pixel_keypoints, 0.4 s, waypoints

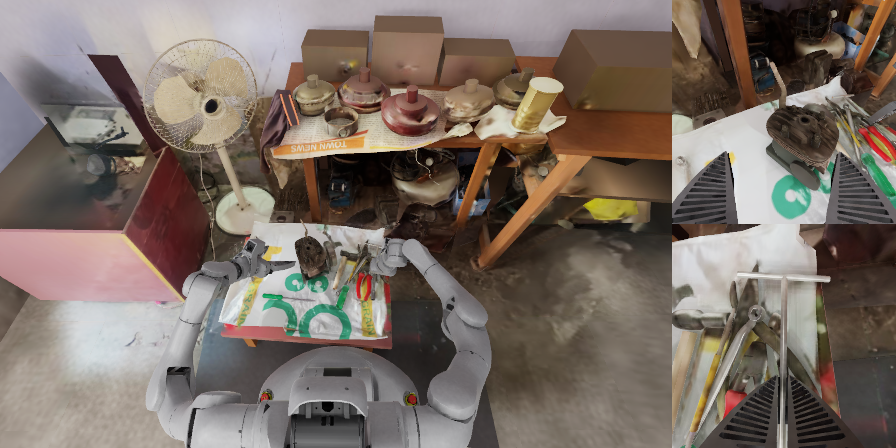R 171 208 1445, -11 34 93, 98 19 4, 7. L -212 121 1276, 44 -10 89, 83 42 -36, 119. Camera 1290, -3 -63 -78

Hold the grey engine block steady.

R546560491538569492542570492 L424557500459560500430535500
